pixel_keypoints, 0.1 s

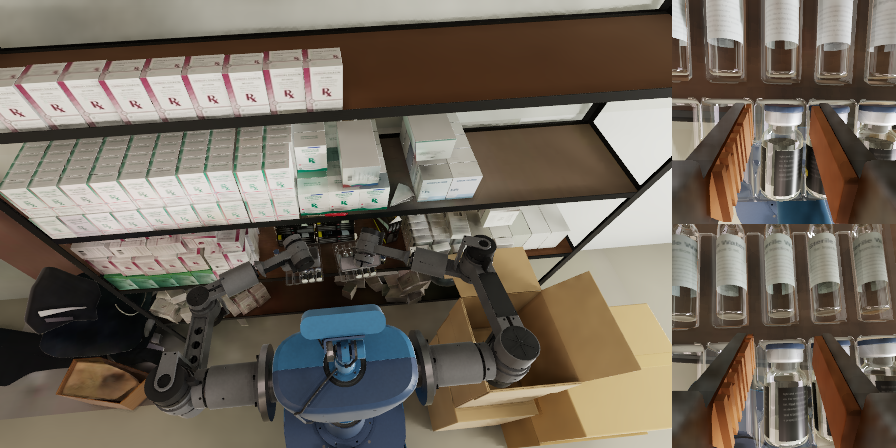R 79 151 1361, -2 16 99, 99 -15 4, 25. L -125 166 1355, 3 39 92, 99 -14 3, 24. Camera 1278, -1 -56 -83

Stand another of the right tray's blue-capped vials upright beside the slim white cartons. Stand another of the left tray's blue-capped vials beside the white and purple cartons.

R523556500516560500525558500 L464551500472564500463566500
